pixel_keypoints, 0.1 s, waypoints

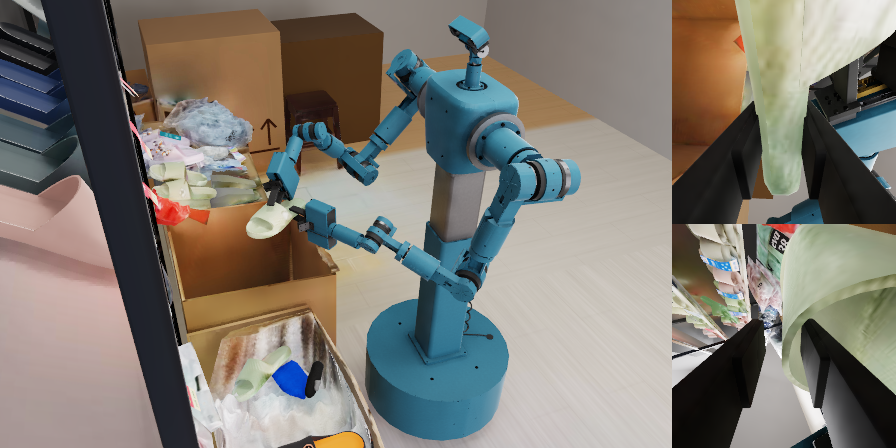R -195 -60 1829, -24 83 -51, 26 56 78, 23. L -132 -36 1884, -78 -34 53, -4 -82 -57, 20. Base. Camera 1992, 0 -83 -56

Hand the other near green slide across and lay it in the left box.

R450416505437453503443468507 L487502500458479503459487497 B500500500
